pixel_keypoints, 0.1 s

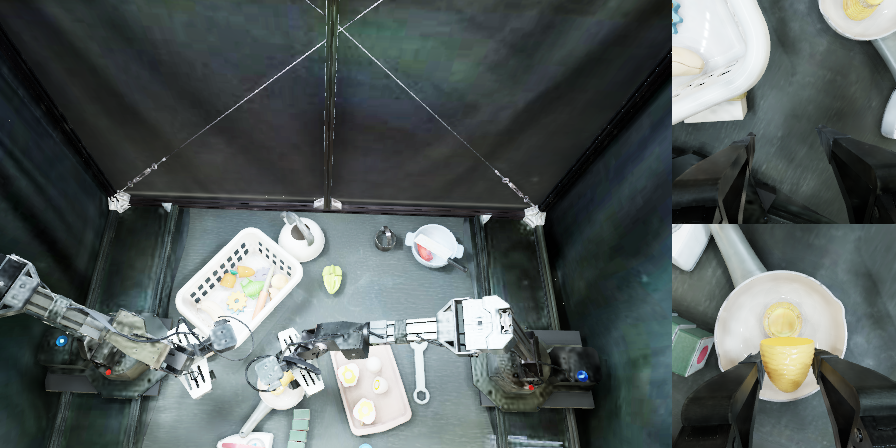R -116 357 1152, -43 58 69, -48 -80 37, 32. L -292 315 1098, 17 36 92, 48 79 -39, 48. Camera 1249, 3 -44 -90

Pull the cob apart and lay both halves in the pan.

R470699511453737514447720506 L346703503376733502364689504
